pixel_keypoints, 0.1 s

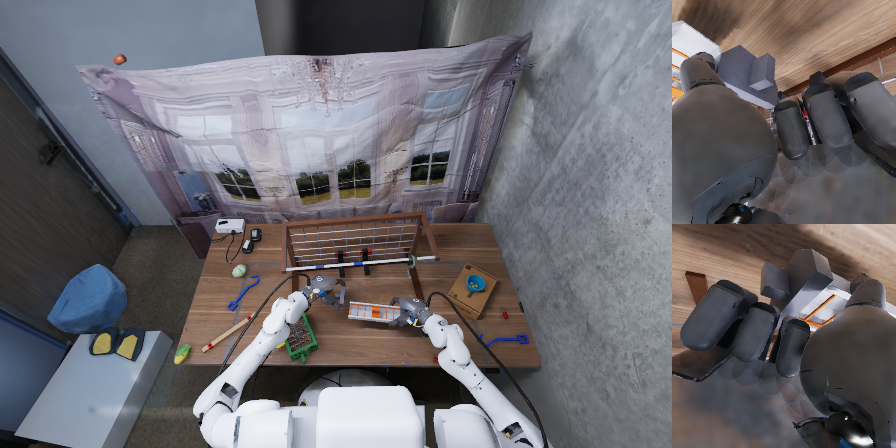R 223 363 1266, -32 65 69, -15 68 -71, 61, tips -58 -134 232, -57 -213 233, -17 -147 130, 6 -146 128, 25 -145 122. L 15 298 1302, 30 64 71, 10 -76 64, 74, tips -89 125 219, -92 216 217, -37 148 124, -17 150 124, 3 154 118. Camera 1346, -3 -63 -77

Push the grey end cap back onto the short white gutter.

R571616500557631488556645512t500500500i500500500 L497586498507600487506618509t500500500i500500500r500500500
